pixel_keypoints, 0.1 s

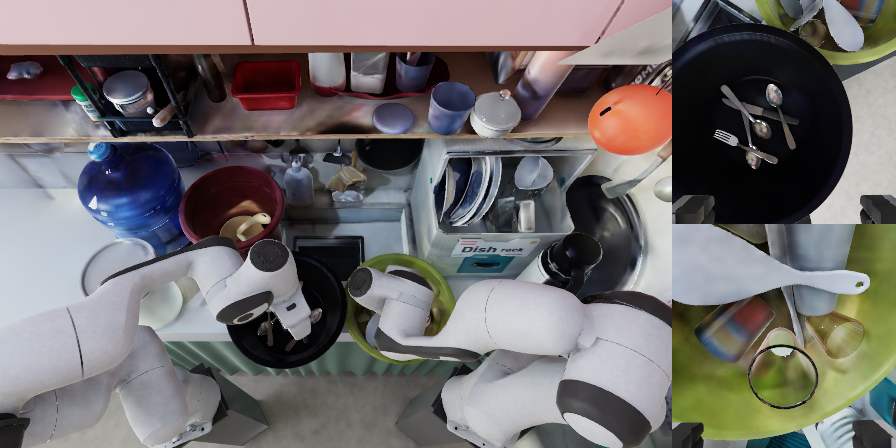R 203 236 1070, 53 39 75, 32 -92 24, 78. L -125 200 953, -2 51 86, 54 73 -42, 78. Camera 1233, 0 -51 -86

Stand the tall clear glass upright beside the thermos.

R556618515573658512581606509
